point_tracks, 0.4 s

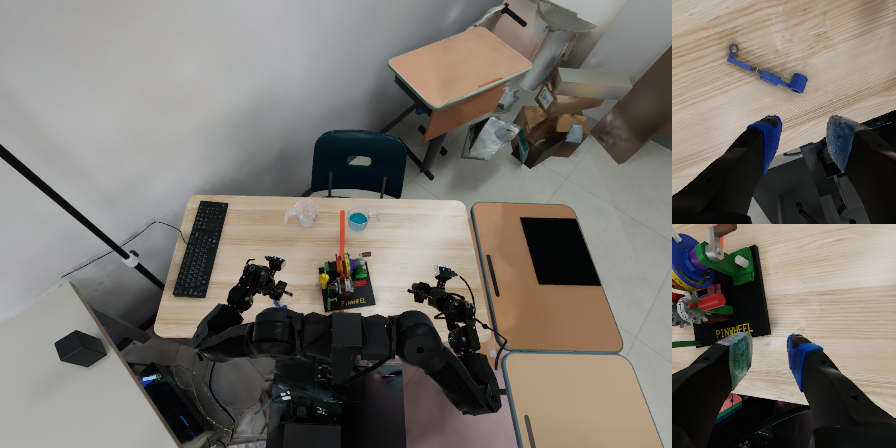R 258 200 1110, -33 -14 94, 91 24 35, 22. L -199 230 1174, 16 42 89, 92 28 -29, 30. Camera 1268, 2 -50 -87
0: (440.2, 300.0, 0.998)
1: (411.9, 285.9, 1.103)
2: (422.8, 288.2, 1.118)
10: (264.6, 282.7, 1.067)
11: (283.1, 295.0, 1.167)
12: (270.3, 290.0, 1.181)

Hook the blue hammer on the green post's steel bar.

0: (440.2, 299.9, 0.998)
1: (411.8, 285.8, 1.103)
2: (422.9, 288.2, 1.118)
10: (276.2, 280.2, 1.102)
11: (287.0, 299.0, 1.193)
12: (275.8, 291.7, 1.209)
